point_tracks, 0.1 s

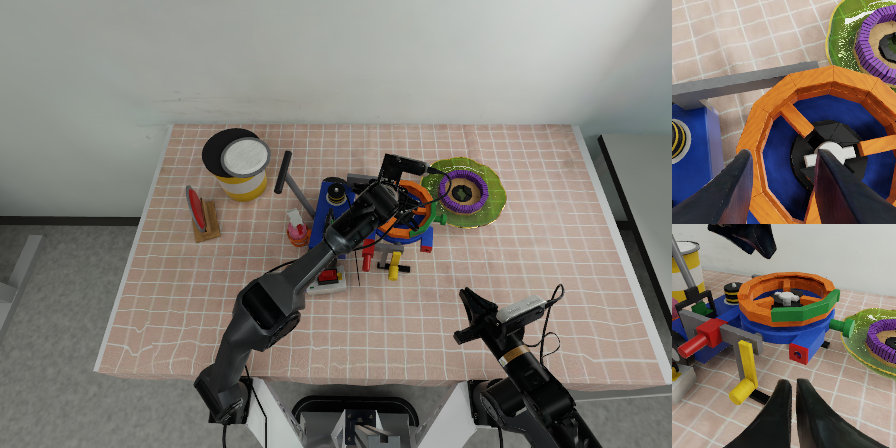R 267 145 745, -37 -65 66, 92 -35 17, 3. L 120 -69 844, 21 -14 97, 94 29 -17, 33. Camera 947, -2 -47 -88
0: (506.3, 346.2, 0.666)
1: (461.8, 297.0, 0.743)
2: (471.3, 292.8, 0.747)
10: (383.3, 197.7, 0.728)
11: (399.1, 197.2, 0.840)
12: (376.9, 190.9, 0.849)

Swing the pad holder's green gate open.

0: (506.4, 345.9, 0.666)
1: (461.0, 297.3, 0.743)
2: (470.7, 292.8, 0.747)
10: (385.9, 196.4, 0.704)
11: (408.8, 199.9, 0.809)
12: (384.9, 188.0, 0.824)
